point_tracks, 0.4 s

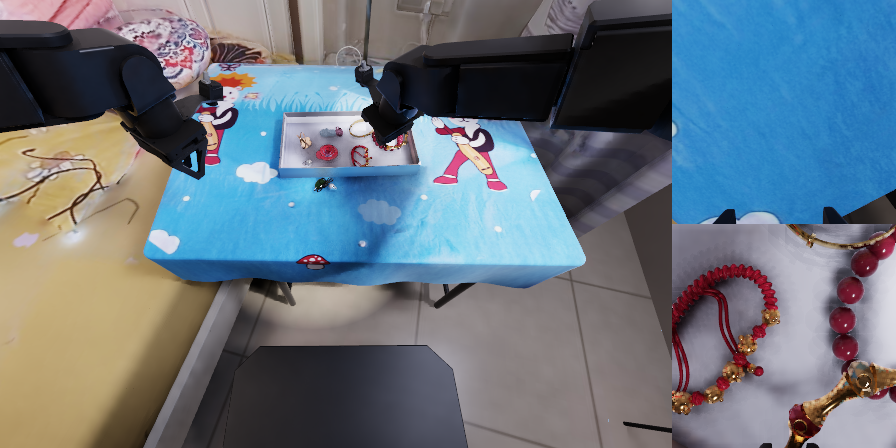R 96 -176 563, -7 26 96, 81 -54 21, 10. L -240 -93 451, 0 49 87, 83 49 -28, 29. Base. Camera 469, 0 -50 -87
0: (400.0, 98.3, 0.447)
1: (376.8, 142.5, 0.560)
2: (388.1, 135.5, 0.566)
10: (148.5, 105.0, 0.347)
11: (201.9, 174.7, 0.444)
12: (181.9, 162.0, 0.458)
base: (0.000, 0.000, 0.000)

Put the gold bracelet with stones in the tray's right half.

0: (400.9, 108.1, 0.469)
1: (379.6, 147.5, 0.582)
2: (388.2, 142.5, 0.587)
10: (148.6, 105.0, 0.347)
11: (202.2, 174.9, 0.444)
12: (181.6, 161.8, 0.458)
